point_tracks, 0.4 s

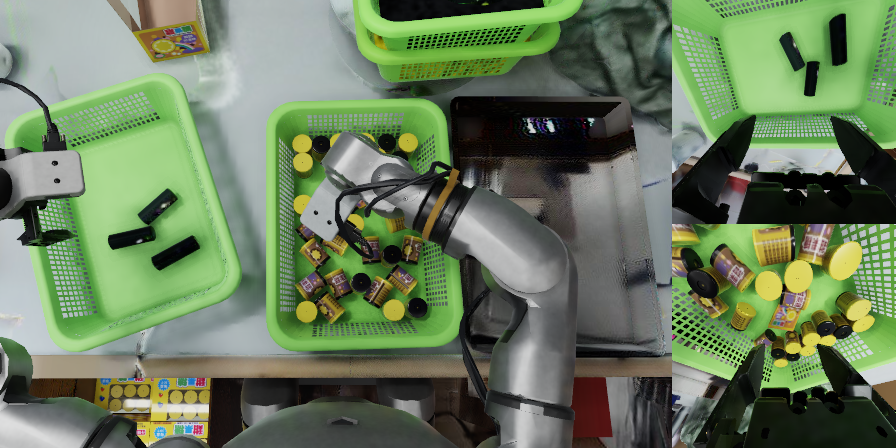R 38 -63 638, 13 -1 99, -80 -60 10, 59. L -353 -27 585, 11 9 99, 24 96 -11, 81. Camera 708, 1 -21 -98
0: (356.0, 169.4, 0.519)
1: (385.9, 195.6, 0.634)
2: (340.5, 162.3, 0.642)
10: (-22.1, 187.0, 0.466)
11: (67.6, 241.3, 0.579)
12: (53.7, 165.5, 0.591)

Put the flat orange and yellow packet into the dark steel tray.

0: (349.0, 172.0, 0.527)
1: (380.7, 200.8, 0.641)
2: (338.1, 164.1, 0.651)
10: (-22.3, 187.1, 0.466)
11: (67.3, 241.6, 0.579)
12: (53.4, 165.7, 0.591)
